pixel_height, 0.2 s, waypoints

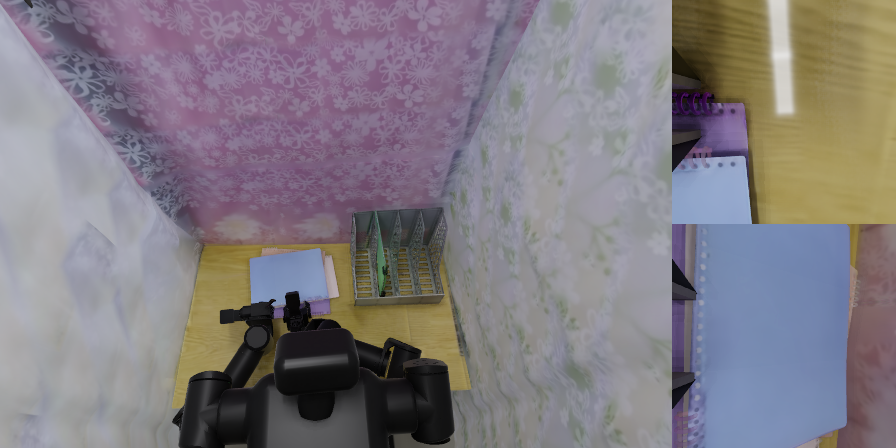R -153 1326 482, -13 67 73, 98 0 17, 54. L -272 1331 440, -7 97 23, -10 -24 97, 31. Camera 1349, 0 84 54, 100 0 0

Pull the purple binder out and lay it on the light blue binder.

R297307018500500500499 L264318017500500500469
